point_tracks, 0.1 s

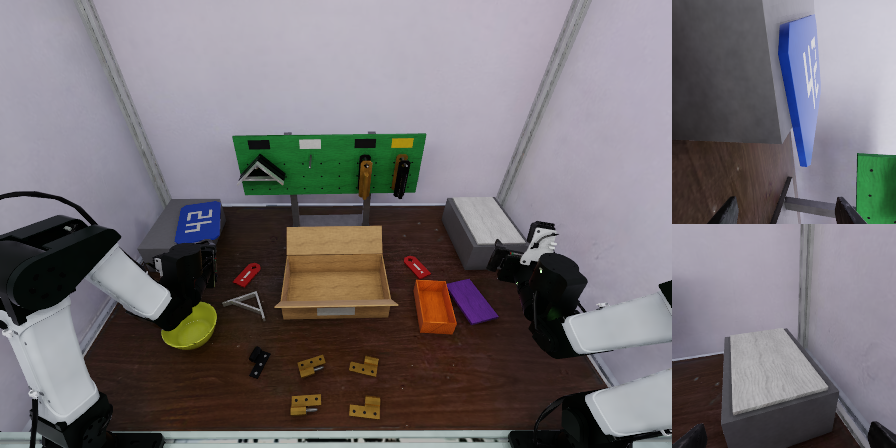R 419 55 714, 26 -55 80, 97 18 -19, 94. L -333 73 812, -14 -40 91, 12 -92 -38, 58. Camera 664, 0 -77 -63
0: (532.6, 285.1, 0.618)
1: (493.4, 243.3, 0.725)
2: (547.3, 253.0, 0.703)
10: (195.3, 277.7, 0.703)
11: (206.9, 238.7, 0.797)
12: (208.2, 265.1, 0.827)

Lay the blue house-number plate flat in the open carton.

0: (532.6, 285.1, 0.618)
1: (493.4, 243.3, 0.725)
2: (547.4, 253.0, 0.703)
10: (198.3, 279.4, 0.709)
11: (201.8, 237.4, 0.791)
12: (208.6, 261.9, 0.829)
